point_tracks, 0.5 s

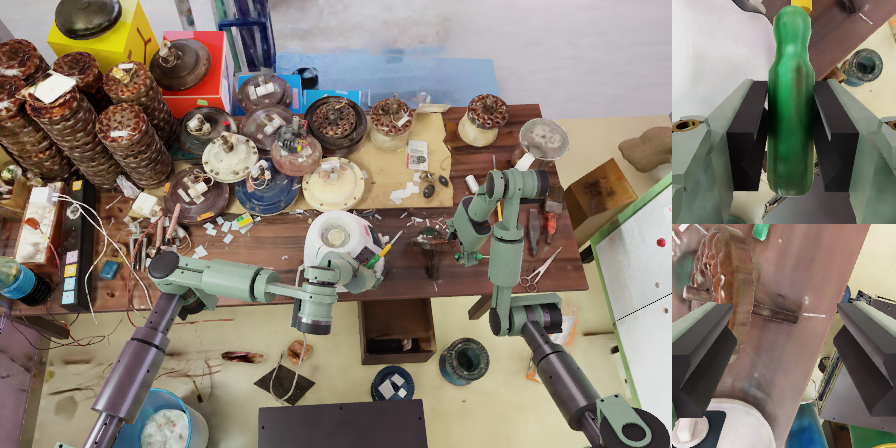R 303 62 1273, 0 41 91, 31 87 -39, 49. L 67 103 1145, 27 7 96, 77 58 -26, 20. Camera 1348, 0 -40 -91
0: (468.4, 229.4, 1.164)
1: (451.4, 236.5, 1.287)
2: (462.5, 261.0, 1.260)
10: (352.7, 271.2, 1.029)
11: (372.7, 275.4, 1.139)
12: (358.5, 264.6, 1.150)

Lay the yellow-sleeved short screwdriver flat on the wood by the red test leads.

0: (490.2, 233.2, 1.232)
1: (476.1, 238.7, 1.356)
2: (479.4, 263.6, 1.327)
10: (290.8, 263.5, 1.025)
11: (311.0, 263.1, 1.140)
12: (300.2, 257.8, 1.145)
